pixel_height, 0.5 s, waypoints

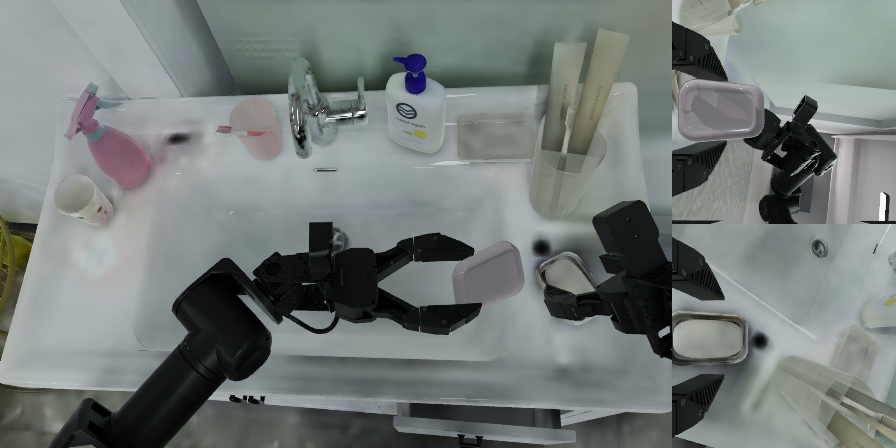R 229 810 232, -23 88 42, 89 1 45, 84. L 74 699 202, 100 6 2, 3 -13 -99, 69. Camera 869, -13 92 38, 99 14 0

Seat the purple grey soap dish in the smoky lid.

R568282022499500498501 L473281170500500500488
